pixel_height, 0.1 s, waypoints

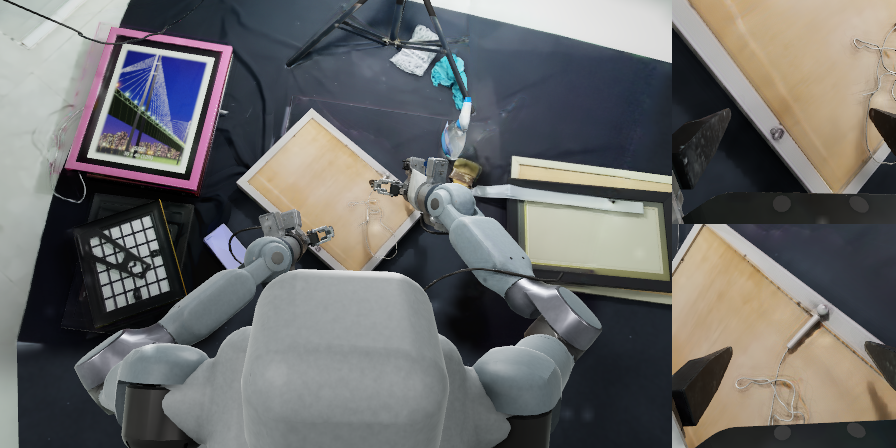R 153 1397 540, -38 80 47, 92 39 8, 101. L -32 1396 399, 30 85 43, 90 -41 17, 101. Camera 1490, 1 96 29, 100 -1 0

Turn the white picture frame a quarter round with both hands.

R388179089498502501500 L319239093499498499500
